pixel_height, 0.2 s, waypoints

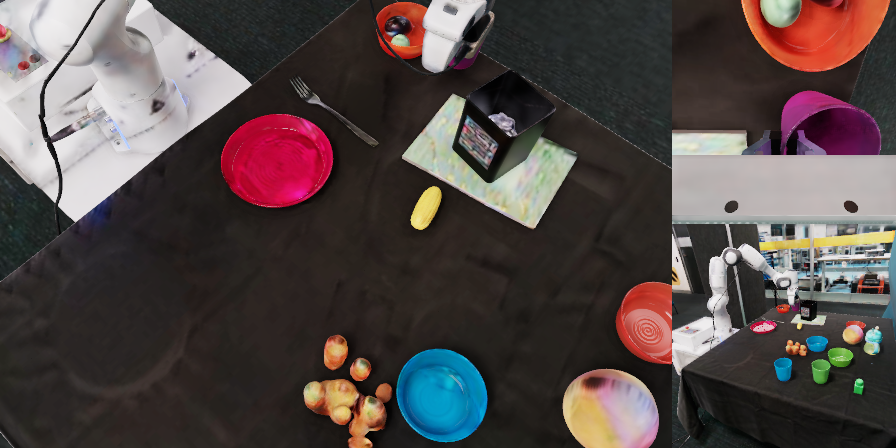R 209 695 709, 8 99 10, 52 -12 84, 4. Camera 775, 0 89 46, 100 0 0

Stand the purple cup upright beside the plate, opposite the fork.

R460028118501500502496
